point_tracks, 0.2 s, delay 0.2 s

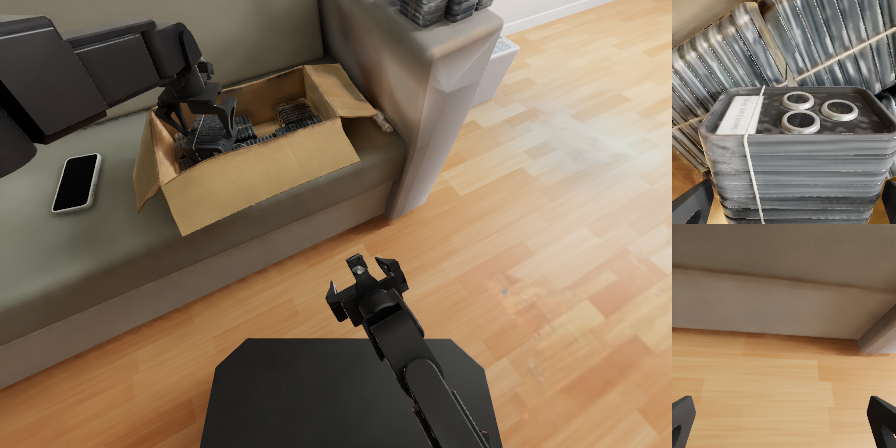R 41 102 552, -28 -39 88, 88 -46 8, 99. L -279 -203 592, 1 58 81, 100 3 -3, 98. Base. Camera 520, 0 -50 -87
0: (381.8, 313.9, 0.446)
1: (330.4, 288.0, 0.547)
2: (382.0, 260.1, 0.557)
10: (182.4, 74.2, 0.494)
11: (234.9, 131.5, 0.590)
12: (181.3, 130.4, 0.594)
base: (0.000, 0.000, 0.000)

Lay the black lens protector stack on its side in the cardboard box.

0: (381.8, 313.9, 0.447)
1: (330.5, 287.9, 0.547)
2: (382.1, 260.0, 0.557)
10: (159.9, 43.5, 0.438)
11: (224.1, 108.5, 0.540)
12: (164.5, 108.5, 0.542)
